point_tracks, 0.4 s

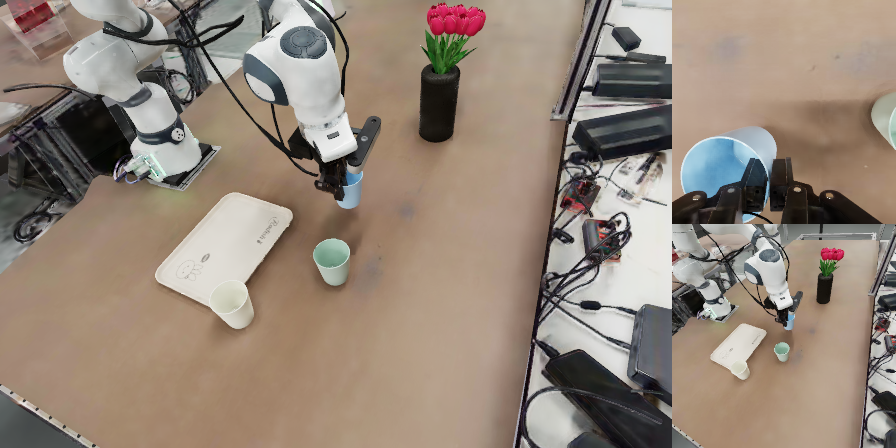R 11 -75 888, 18 54 82, -38 81 -44, 3. Camera 735, -12 -65 -75
0: (330.5, 153.0, 0.789)
1: (342.7, 186.0, 0.893)
2: (338.7, 194.1, 0.883)

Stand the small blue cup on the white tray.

0: (275.8, 157.4, 0.779)
1: (294.4, 190.8, 0.882)
2: (290.4, 197.9, 0.873)
